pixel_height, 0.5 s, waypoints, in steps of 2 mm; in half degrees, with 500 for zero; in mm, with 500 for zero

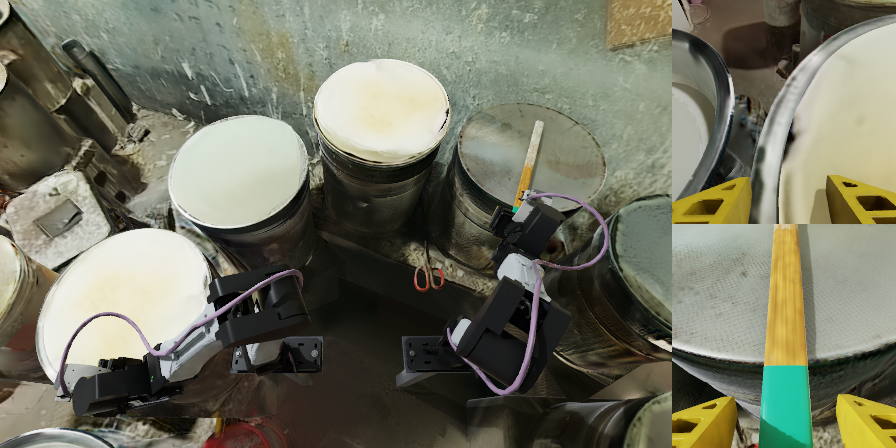R 423 785 425, 33 55 77, 91 1 -40, 51. L -492 777 46, -85 53 2, 3 1 100, 38. Camera 1694, -2 89 46, 100 2 0

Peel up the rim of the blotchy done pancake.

R515216454500501499499 L102387452501497495499
